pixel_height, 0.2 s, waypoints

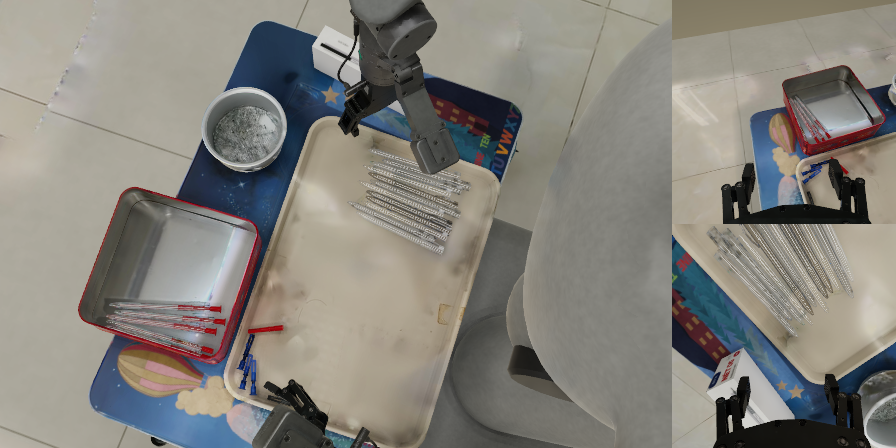R 55 1010 426, 1 100 -1, -85 0 -53, 69. L -79 874 26, -72 55 42, 52 2 85, 70. Camera 1107, 0 96 26, 100 0 0

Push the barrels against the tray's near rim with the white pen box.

R373090095501483500501
